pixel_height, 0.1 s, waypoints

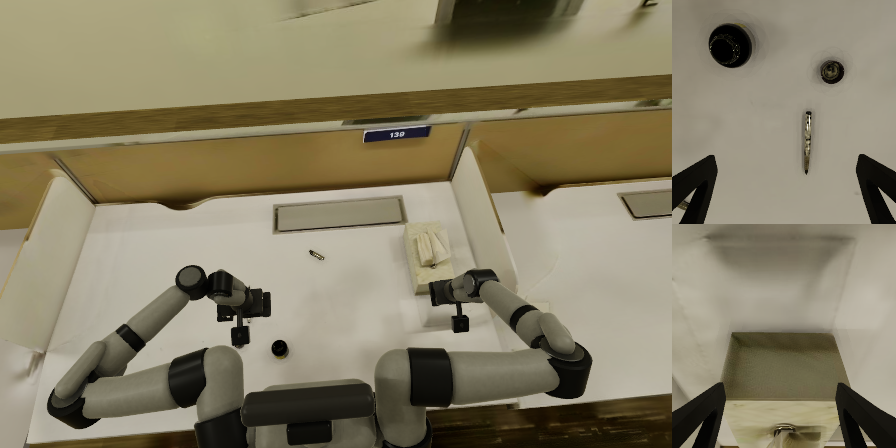R 299 1067 459, -3 95 30, -99 0 -10, 69. L -257 1003 376, 0 100 -2, -99 0 -11, 89. Camera 1180, -2 83 56, 100 2 0

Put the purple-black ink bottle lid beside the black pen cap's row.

R445296112498501499501 L250315177
